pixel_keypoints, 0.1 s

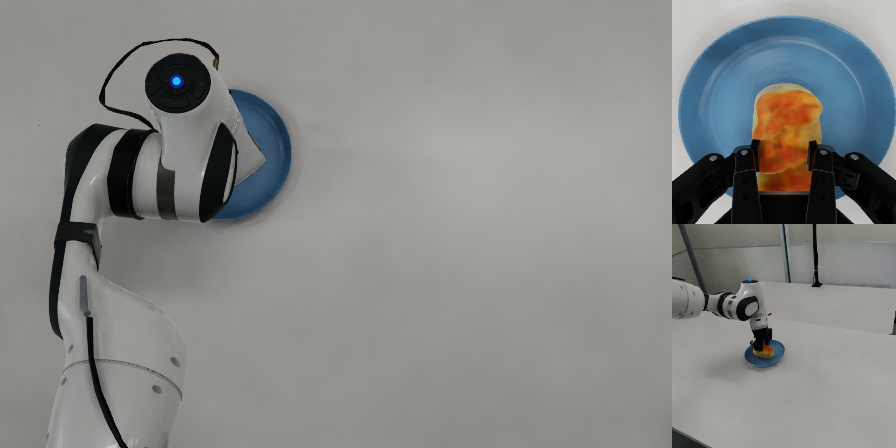R -164 -107 1179, 1 11 99, -12 99 -11, 41. Camera 1195, 0 -11 -99

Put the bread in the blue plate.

R377365499391382497389404501
